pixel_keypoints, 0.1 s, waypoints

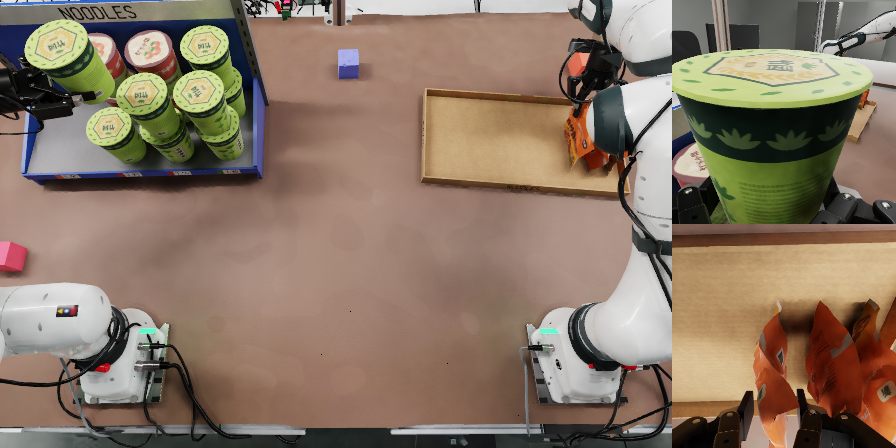R 649 -288 1090, -4 82 56, 100 8 -5, 41. L -473 -277 800, 87 -29 40, 44 83 -35, 79. Camera 1034, -1 -35 -94

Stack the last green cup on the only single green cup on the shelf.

R765265499736335500757337500 L177318577248317588241287566
